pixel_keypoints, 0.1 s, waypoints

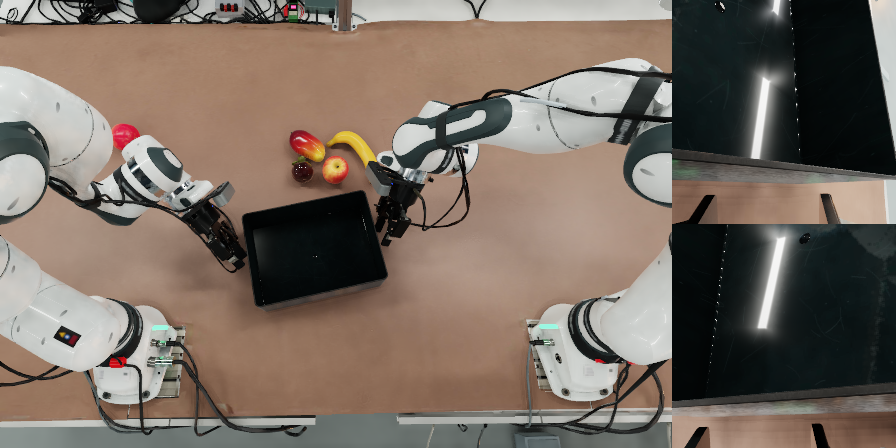R 117 31 1028, -35 82 45, -22 -54 81, 61. L -234 89 990, 59 75 30, 9 31 -95, 60. Camera 1028, 1 -35 -94

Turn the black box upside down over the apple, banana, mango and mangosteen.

R558461498543532502535508496 L381501512411565508415544514
